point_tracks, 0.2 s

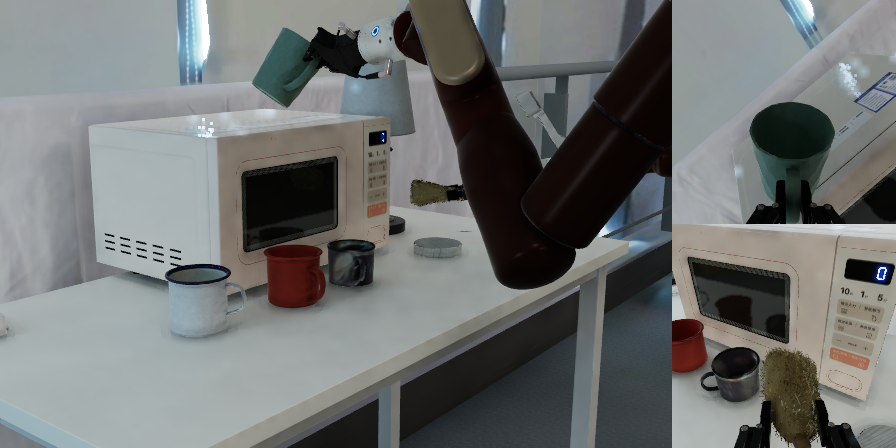R 206 -55 1488, -97 17 18, 14 -23 96, 38. L -34 -250 1302, -60 -1 80, 70 48 53, 12. Camera 407, 0 -98 -21
0: (524.2, 180.0, 1.466)
1: (454.4, 195.5, 1.460)
2: (454.6, 189.1, 1.516)
10: (363.1, 46.7, 1.206)
11: (321.3, 65.3, 1.310)
12: (306.1, 52.9, 1.293)

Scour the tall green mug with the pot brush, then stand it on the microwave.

0: (525.1, 187.3, 1.485)
1: (456.0, 199.9, 1.501)
2: (456.6, 197.7, 1.521)
10: (345.9, 34.8, 1.223)
11: (301.4, 52.6, 1.323)
12: (291.6, 46.2, 1.311)
